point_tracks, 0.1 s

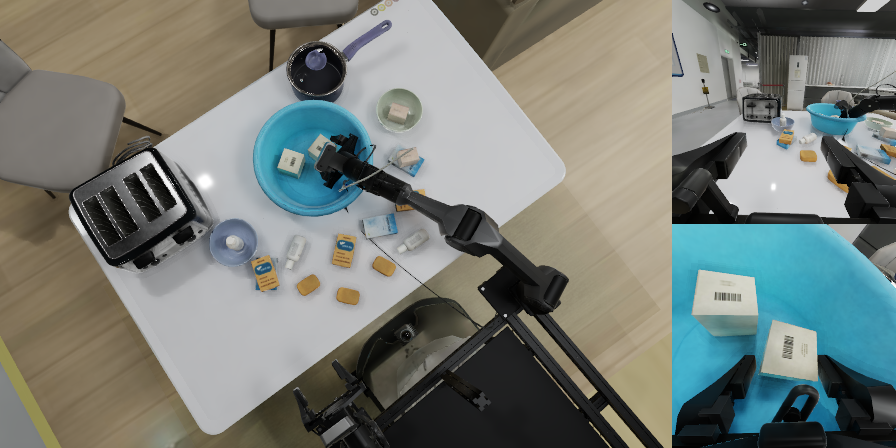R -23 -196 1262, -50 -39 77, 46 -88 -14, 72. L -41 350 1011, -57 -81 13, 82 -56 10, 88. Camera 1258, 0 -16 -99
0: (350.4, 166.4, 1.169)
1: (320.5, 168.7, 1.269)
2: (335.4, 139.3, 1.256)
10: (348.5, 426.2, 0.996)
11: (337.2, 365.5, 1.016)
12: (297.7, 394.3, 1.005)

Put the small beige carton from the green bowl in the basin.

0: (350.1, 164.5, 1.153)
1: (318.0, 165.3, 1.248)
2: (333.1, 135.1, 1.232)
